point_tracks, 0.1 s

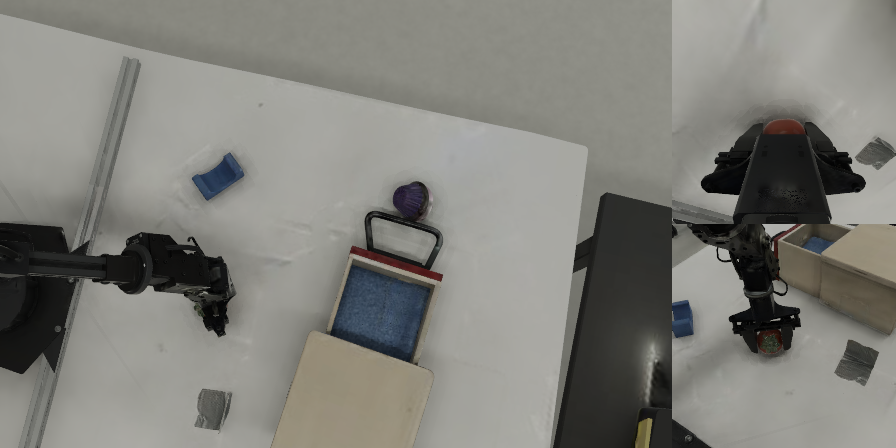R -157 100 1009, -2 29 96, 39 88 -26, 38. Camera 1030, 0 -20 -98
0: (197.0, 282.2, 0.894)
1: (202.2, 282.7, 1.016)
2: (218.6, 325.1, 1.001)

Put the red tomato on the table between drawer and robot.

0: (196.9, 282.4, 0.894)
1: (200.6, 278.2, 1.018)
2: (220.6, 330.1, 0.999)
